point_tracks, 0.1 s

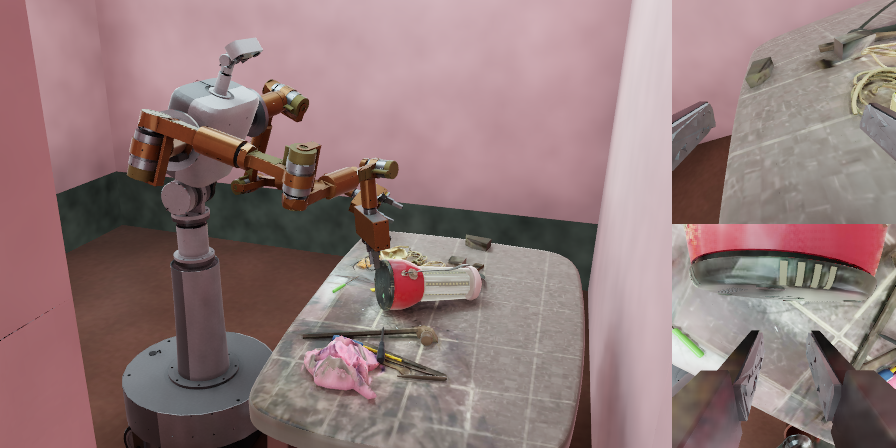R 109 108 1795, 10 93 36, 31 32 -90, 23. L 214 -40 2310, 87 45 -19, -44 56 -70, 84. Camera 872, 0 -94 -34
0: (371.2, 222.9, 1.751)
1: (371.7, 259.3, 1.814)
2: (377.2, 264.8, 1.776)
10: (365.7, 198.6, 2.333)
11: (389.1, 221.0, 2.274)
12: (399.9, 205.4, 2.346)

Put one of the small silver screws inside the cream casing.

0: (372.2, 222.7, 1.751)
1: (372.8, 259.0, 1.814)
2: (378.3, 264.6, 1.776)
10: (366.1, 198.1, 2.332)
11: (389.6, 220.5, 2.273)
12: (400.3, 204.9, 2.346)
